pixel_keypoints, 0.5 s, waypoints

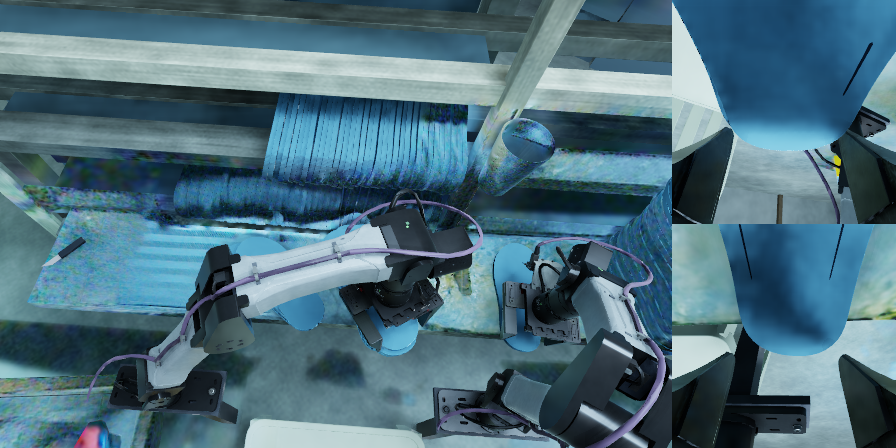R 386 227 826, -4 39 92, 99 14 -2, 86. L 106 183 695, 0 57 82, 88 -39 27, 87. Camera 858, 3 -50 -87

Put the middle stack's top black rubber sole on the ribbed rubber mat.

R724644485666650492721661488 L568609504585629504532674504
